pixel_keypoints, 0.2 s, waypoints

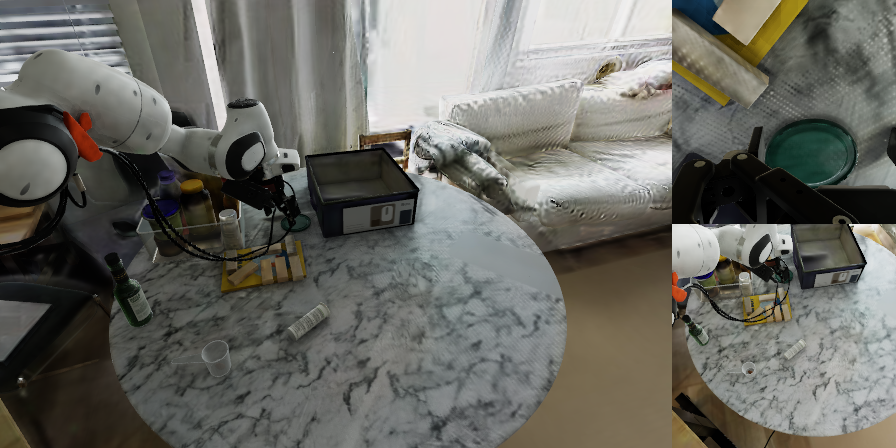R -152 -11 1007, 11 72 68, -79 -35 50, 89. Camera 602, -2 -82 -57

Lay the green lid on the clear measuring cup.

R439447510463507511438488508
